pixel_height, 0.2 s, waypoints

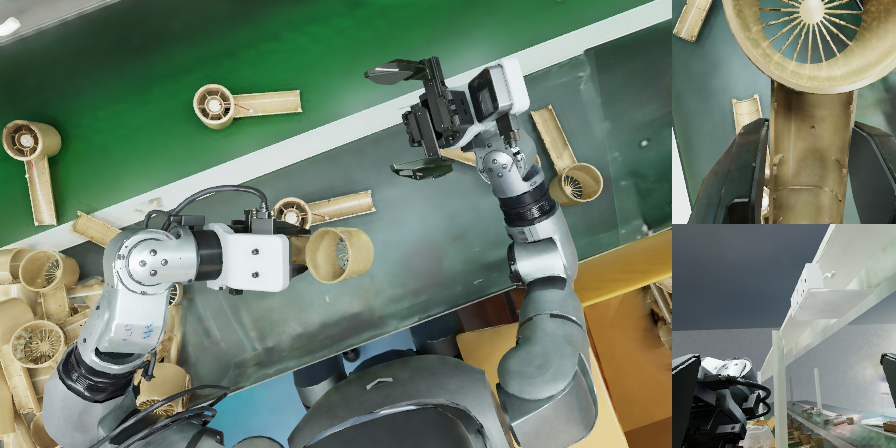R 46 399 91, -73 -66 -16, -27 7 96, 80. L -37 502 -32, 77 64 0, -3 4 -100, 32. Camera 699, 0 100 0, 100 0 0

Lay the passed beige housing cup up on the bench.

R386121300500500500501 L300261165500503515484
